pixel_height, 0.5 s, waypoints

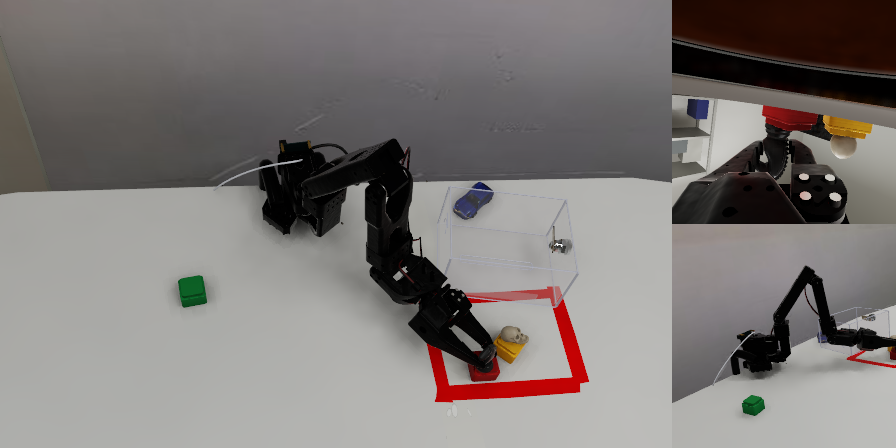R 221 688 343, 71 21 -67, 66 16 74, 18. Camera 730, 5 79 61, 100 -6 0

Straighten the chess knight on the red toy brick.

R490344046496492519486
